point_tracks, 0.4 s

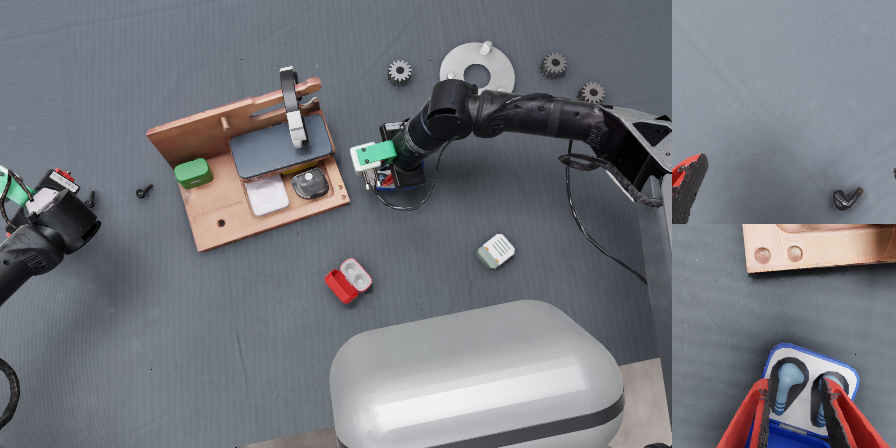R 82 -86 1042, -34 29 90, -25 -95 21, 25. L -471 -33 957, -57 -15 81, 51 -84 21, 98. Camera 1024, 0 -25 -97
0: (415.9, 145.6, 0.934)
1: (387.4, 186.1, 1.037)
2: (380.5, 161.6, 1.047)
10: (50.5, 213.3, 0.860)
11: (58.9, 172.4, 0.969)
12: (12.9, 234.9, 0.945)

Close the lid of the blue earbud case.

0: (420.2, 141.2, 0.917)
1: (390.7, 183.2, 1.020)
2: (383.5, 157.8, 1.029)
10: (50.4, 213.4, 0.859)
11: (58.8, 172.4, 0.969)
12: (12.7, 235.2, 0.944)
